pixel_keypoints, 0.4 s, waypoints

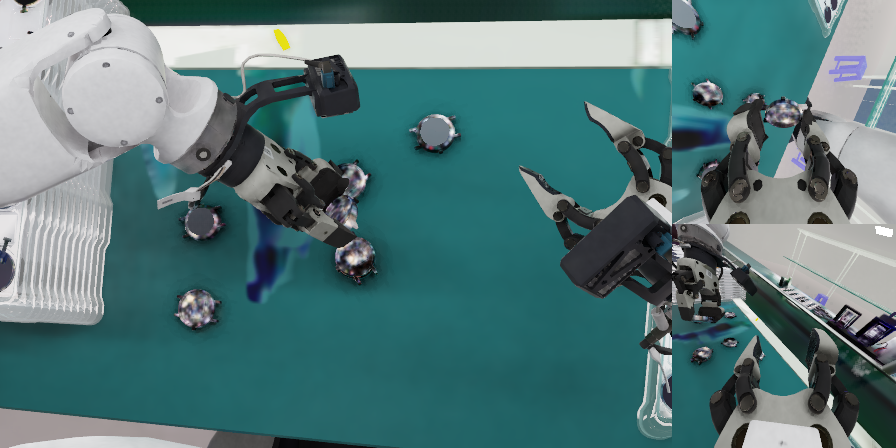R 181 -67 605, -65 -72 25, 62 -69 -37, 65. L -1 -5 725, 71 45 54, 22 58 -78, 46. Camera 859, -19 -16 -97

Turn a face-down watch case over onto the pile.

R851530496704420497789303491 L432443503508527564500505510
